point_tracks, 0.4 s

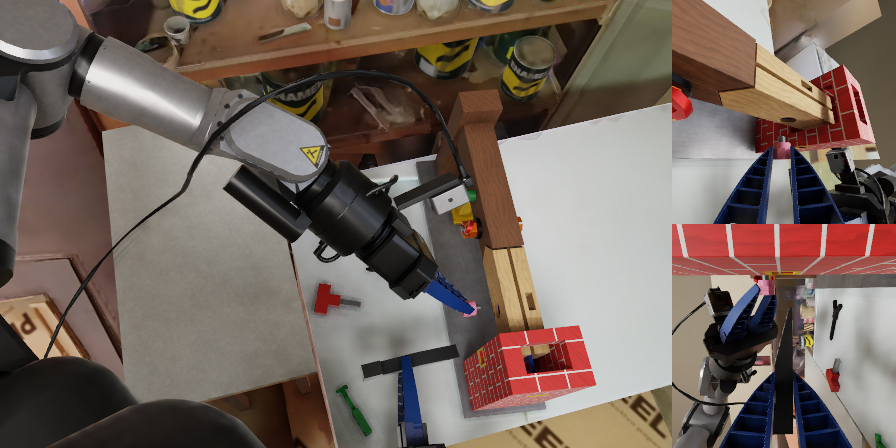R 80 175 657, -6 -91 41, -1 41 91, 16. L 150 97 667, 76 61 24, 6 30 -95, 17. Camera 775, 0 -41 -91
0: (414.8, 480.4, 0.607)
1: (404.8, 367.4, 0.640)
2: (401.2, 372.5, 0.673)
10: (387.2, 244.6, 0.638)
11: (463.8, 310.6, 0.650)
12: (455.4, 297.1, 0.685)

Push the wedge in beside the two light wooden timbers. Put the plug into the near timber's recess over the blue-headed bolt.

0: (414.8, 480.5, 0.607)
1: (403.9, 368.7, 0.648)
2: (402.0, 371.5, 0.666)
10: (397.3, 249.4, 0.635)
11: (473.1, 311.9, 0.653)
12: (468.0, 304.9, 0.672)
